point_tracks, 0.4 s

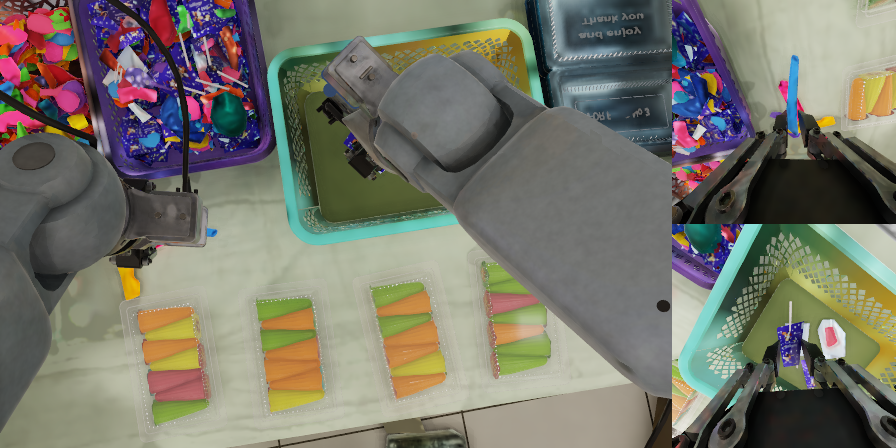R 39 -96 730, -13 -8 99, 69 -72 4, 31. L -215 5 728, -5 6 100, -4 100 -6, 15. Camera 783, 0 -8 -100
0: (389.7, 137.4, 0.612)
1: (353.7, 159.0, 0.729)
2: (382.8, 129.0, 0.731)
10: (128.1, 222.3, 0.609)
11: (156.5, 243.1, 0.727)
12: (158.1, 214.0, 0.729)

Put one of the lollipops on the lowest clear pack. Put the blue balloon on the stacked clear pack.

0: (396.0, 136.8, 0.594)
1: (370.0, 152.3, 0.713)
2: (379.7, 138.5, 0.713)
10: (143.5, 238.8, 0.597)
11: (172.9, 250.2, 0.716)
12: (171.1, 233.4, 0.717)
